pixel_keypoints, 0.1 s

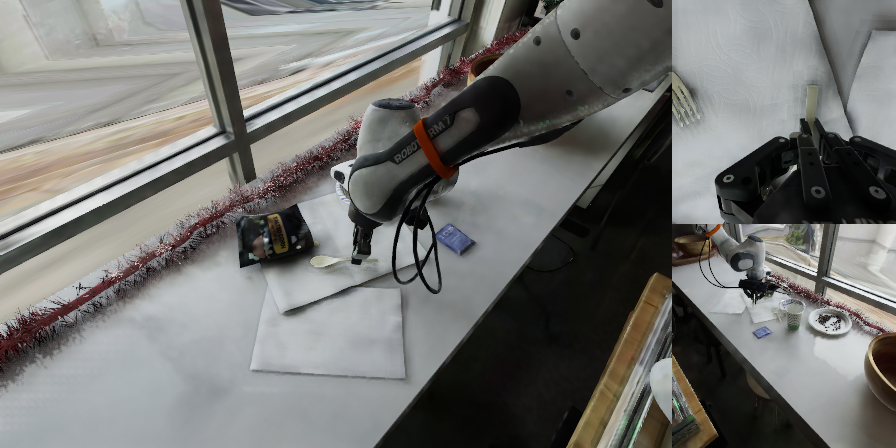R 46 73 786, -12 76 64, -3 65 -76, 9. Camera 669, 0 -66 -75

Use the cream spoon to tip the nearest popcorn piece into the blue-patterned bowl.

R528492468520552466518563474
